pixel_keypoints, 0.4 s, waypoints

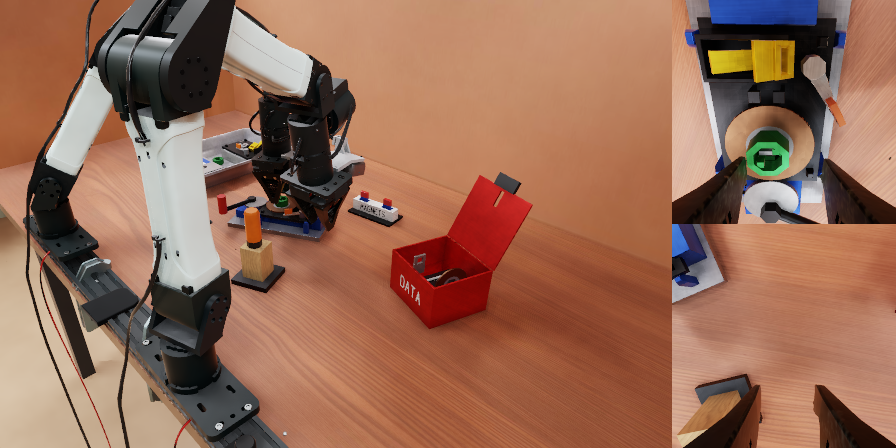R -24 -9 837, 10 76 64, 78 34 -53, 34. L -115 -64 1008, 1 88 48, -32 46 -83, 44. Camera 521, 0 -87 -50

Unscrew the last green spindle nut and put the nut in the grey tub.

R477403500475485499497499502 L441361504441456505454434509
